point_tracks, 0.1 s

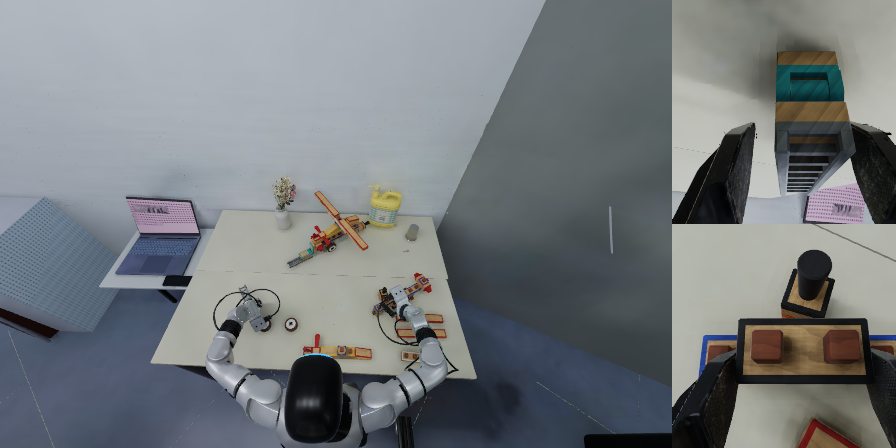R 222 318 1038, -33 -2 94, 88 -36 31, 63. L -350 344 1056, -26 24 94, -84 43 -34, 51. Camera 1066, -1 -65 -76
0: (407.9, 311.6, 0.925)
1: (381.9, 306.3, 1.025)
2: (398.4, 297.1, 1.051)
10: (250.2, 308.5, 0.943)
11: (243.8, 311.1, 1.044)
12: (259.9, 302.0, 1.068)

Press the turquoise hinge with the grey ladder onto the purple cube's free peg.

0: (407.9, 311.6, 0.925)
1: (386.0, 304.0, 1.031)
2: (394.5, 299.3, 1.044)
10: (250.6, 309.2, 0.954)
11: (243.8, 311.6, 1.054)
12: (259.9, 302.7, 1.079)
